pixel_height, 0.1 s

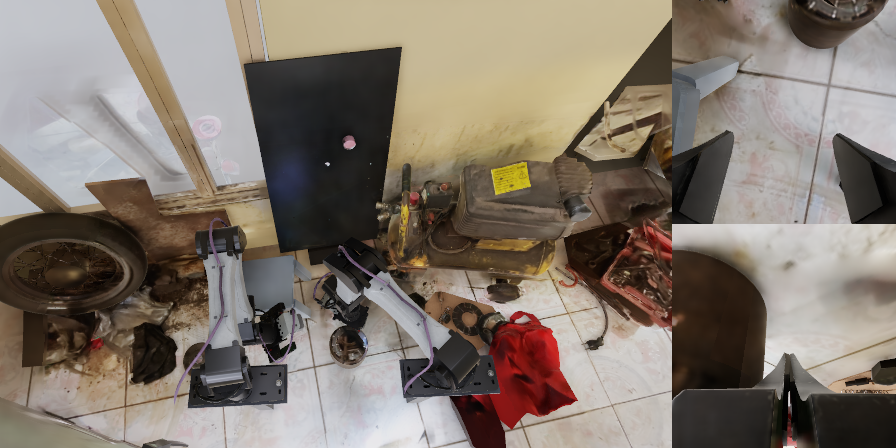R 96 1352 334, 6 100 1, 48 -3 88, 0. L -137 1238 272, 65 73 22, 32 -1 -95, 87. Camera 1413, 1 89 46, 100 -1 0

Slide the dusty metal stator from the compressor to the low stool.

R355324069500502506500 L286336175
